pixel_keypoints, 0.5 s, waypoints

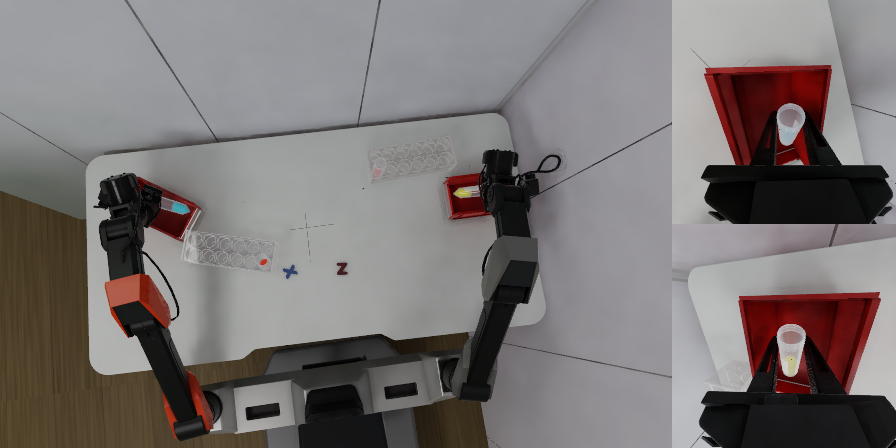R 398 -89 1237, 25 -13 96, 13 99 10, 29. L -461 -60 1206, -16 -29 94, 43 -88 -20, 30. Camera 1245, 2 -17 -98

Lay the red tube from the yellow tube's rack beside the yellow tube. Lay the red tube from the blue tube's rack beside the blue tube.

R655454500651431500653467501 L309484498325448497316482500
